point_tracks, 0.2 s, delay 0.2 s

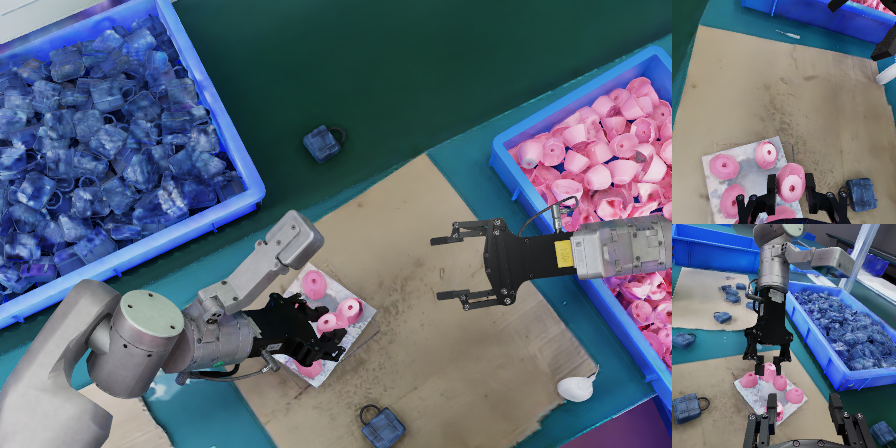R 118 45 870, -97 13 21, -13 -99 5, 49. L -13 114 939, 65 2 76, 58 63 -52, 28. Camera 1011, 0 -32 -95
0: (568.1, 252.9, 0.845)
1: (454.1, 300.4, 0.869)
2: (445.4, 234.5, 0.872)
10: (246.0, 334.1, 0.848)
11: (336.8, 340.6, 0.927)
12: (312.5, 311.0, 0.951)

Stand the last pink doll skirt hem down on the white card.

0: (583.3, 250.9, 0.843)
1: (468.3, 297.9, 0.866)
2: (459.9, 231.9, 0.869)
10: (258.7, 328.1, 0.854)
11: (334.9, 341.5, 0.944)
12: (319.1, 314.6, 0.960)
